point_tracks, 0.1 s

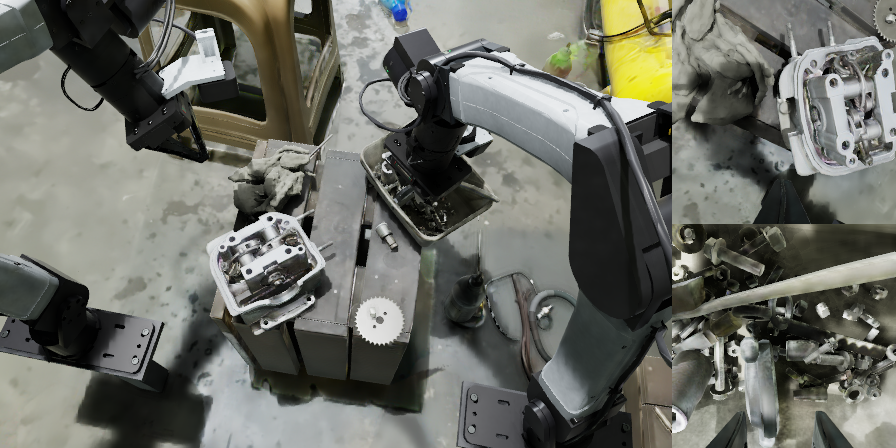R 112 -52 752, -5 39 92, 62 73 -28, 31. L -167 -88 643, 45 51 73, 31 68 -66, 0. Camera 720, -1 -45 -89
0: (433.6, 141.8, 0.642)
1: (402.9, 174.5, 0.759)
2: (426.7, 200.1, 0.745)
10: (125.7, 81.6, 0.555)
11: (199.7, 156.6, 0.637)
12: (197.5, 146.8, 0.650)

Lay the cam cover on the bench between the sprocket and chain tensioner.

0: (430.0, 144.1, 0.654)
1: (399.0, 173.8, 0.772)
2: (422.8, 199.1, 0.759)
10: (125.5, 81.3, 0.555)
11: (199.6, 156.3, 0.637)
12: (197.4, 146.5, 0.650)
